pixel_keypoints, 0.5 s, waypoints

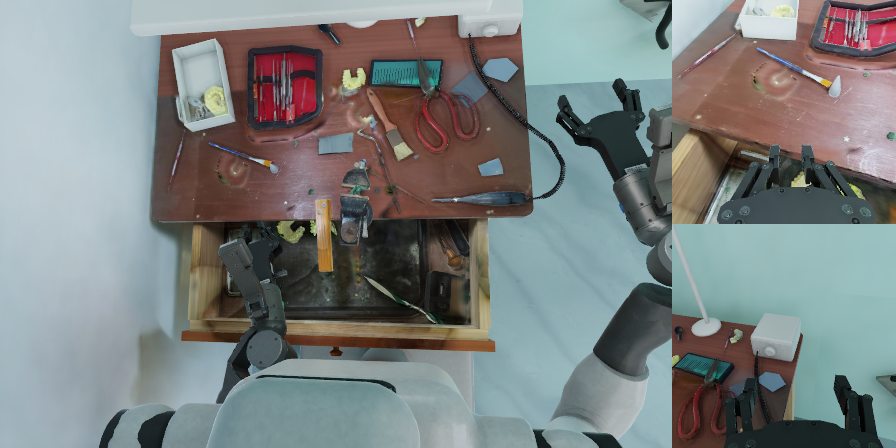R 367 -184 739, -21 -88 42, 96 -27 -9, 72. L -156 8 979, -21 -78 59, 95 -32 -8, 21. Camera 973, -14 -15 -98

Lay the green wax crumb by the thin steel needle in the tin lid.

L461459502469389511446399512
